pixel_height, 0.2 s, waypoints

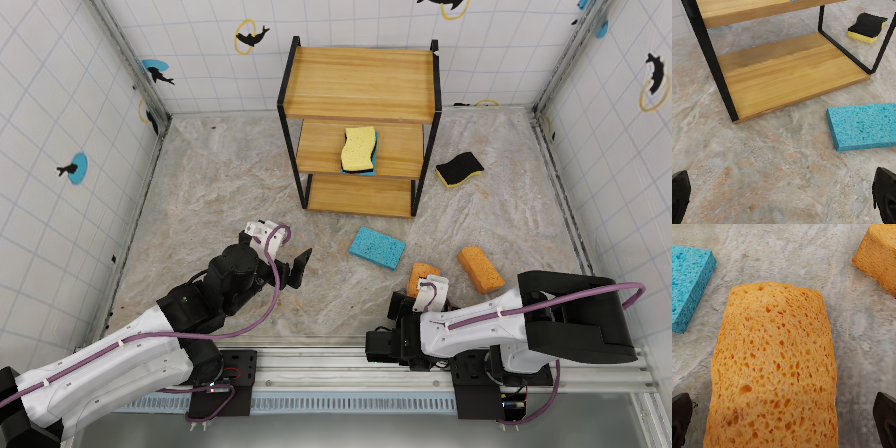R 165 811 264, 22 62 75, 96 -1 -27, 95. L -124 677 340, 45 44 78, 87 0 -50, 96. Camera 845, -3 87 49, 100 4 0

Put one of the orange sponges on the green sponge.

R422297033502499501501 L288243168500500500500
